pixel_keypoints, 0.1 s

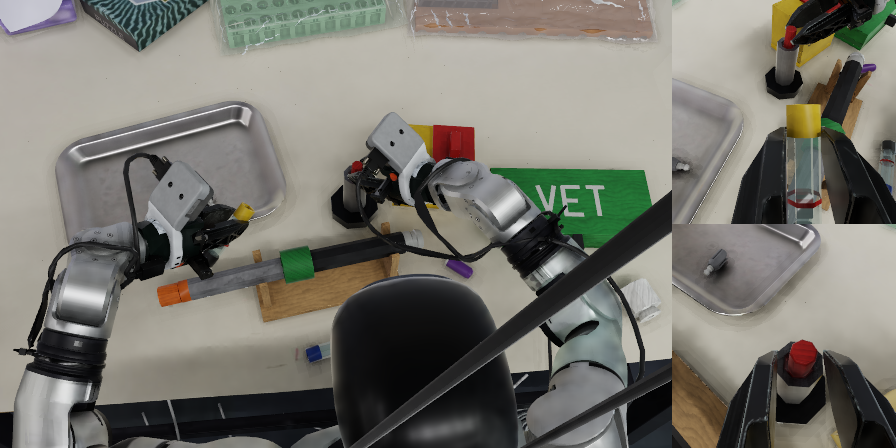R 33 -70 952, -69 -19 70, 58 -72 38, 25. L -115 -5 843, 71 -23 67, 63 63 -45, 18. Camera 908, 0 -48 -87

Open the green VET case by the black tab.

R609440480523438479545399482 L308532500406502505396485495
